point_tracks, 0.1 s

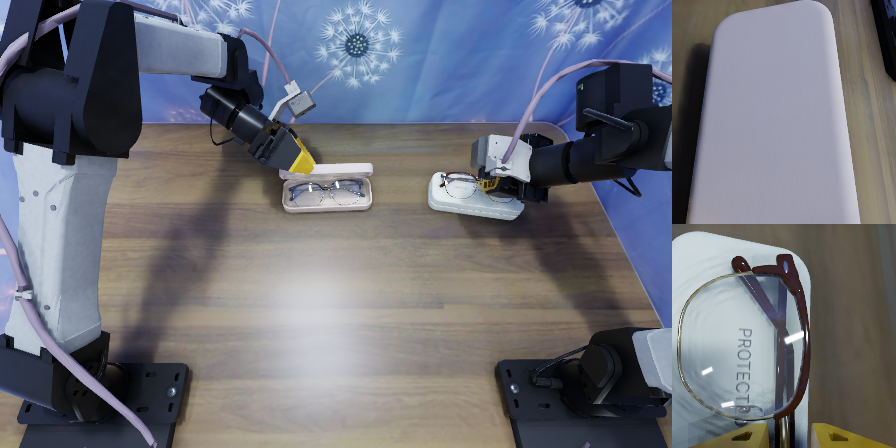R 254 -79 543, -46 2 89, 11 -99 8, 14. L -49 -101 554, 82 55 15, 2 22 -97, 91. Camera 498, 0 -48 -87
0: (563.6, 164.2, 0.437)
1: (485.6, 187.1, 0.542)
2: (487.1, 167.4, 0.545)
10: (247.5, 123.3, 0.537)
11: (305.4, 166.6, 0.500)
12: (309.5, 163.6, 0.608)

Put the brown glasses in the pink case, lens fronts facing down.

0: (559.7, 165.9, 0.443)
1: (483.7, 189.2, 0.548)
2: (484.8, 170.2, 0.551)
10: (245.9, 117.0, 0.509)
11: (305.8, 169.9, 0.485)
12: (308.5, 158.6, 0.590)
